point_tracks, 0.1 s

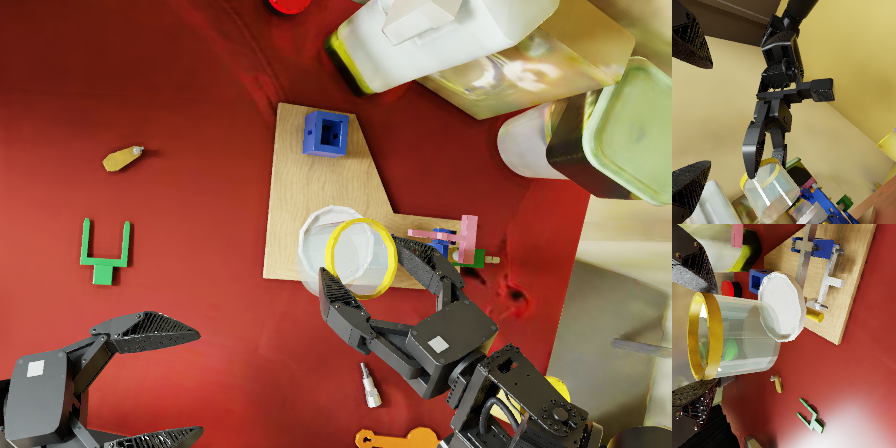R 17 30 740, -61 -61 50, -78 34 -53, 81. L -113 135 640, 98 -17 2, -15 -75 64, 88. Camera 868, 37 -1 -93
0: (433.5, 335.7, 0.680)
1: (389.4, 236.4, 0.767)
2: (312.9, 273.0, 0.713)
10: (69.7, 403.3, 0.638)
11: (204.3, 326.5, 0.675)
12: (208.4, 437.4, 0.606)

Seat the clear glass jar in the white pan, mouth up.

0: (430.7, 331.6, 0.684)
1: (376.6, 238.8, 0.762)
2: (329.7, 260.7, 0.732)
10: (69.9, 403.3, 0.638)
11: (204.6, 326.5, 0.675)
12: (208.7, 437.7, 0.606)
